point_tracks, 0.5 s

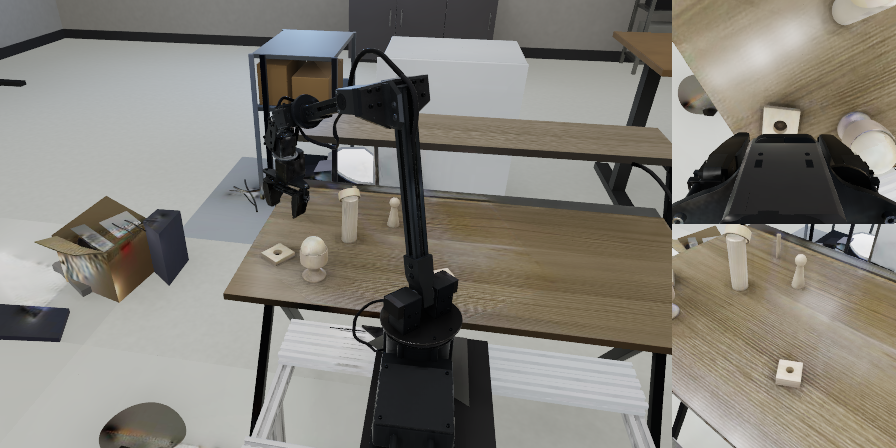R -87 -33 922, -2 84 54, 78 35 -52, 50. Camera 548, 0 -86 -52
0: (284.2, 141.4, 0.857)
1: (272.0, 198.4, 0.940)
2: (301.0, 211.7, 0.904)

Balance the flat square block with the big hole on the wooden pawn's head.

0: (278.7, 163.9, 0.873)
1: (268.2, 218.2, 0.956)
2: (295.6, 232.4, 0.917)
